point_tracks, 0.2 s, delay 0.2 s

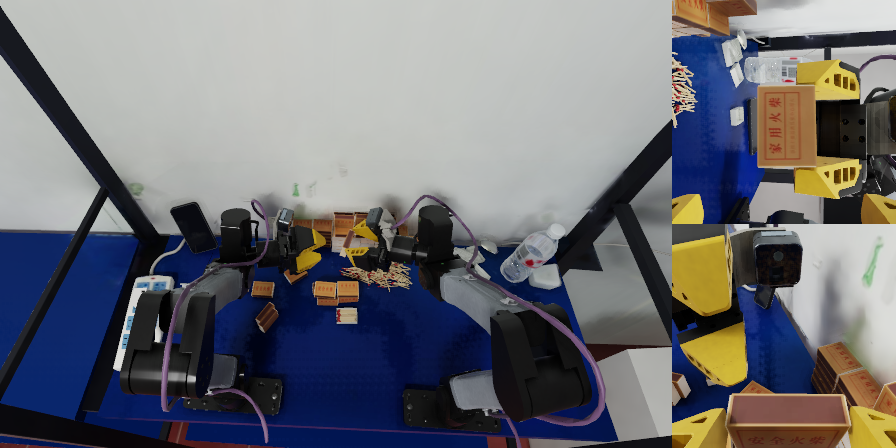R 39 37 814, -92 -15 36, 33 -78 53, 49. L -40 55 813, 97 -8 24, 16 -53 -83, 65. Camera 881, 3 -56 -83
0: (408.4, 250.6, 0.771)
1: (349.0, 254.1, 0.796)
2: (358.7, 228.6, 0.832)
10: (262.0, 254.5, 0.784)
11: (320.2, 239.3, 0.777)
12: (315.6, 257.9, 0.848)

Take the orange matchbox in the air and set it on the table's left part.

0: (408.4, 250.6, 0.771)
1: (349.3, 253.3, 0.797)
2: (358.5, 229.3, 0.831)
10: (276.4, 248.9, 0.794)
11: (334.2, 234.1, 0.786)
12: (328.4, 253.4, 0.858)
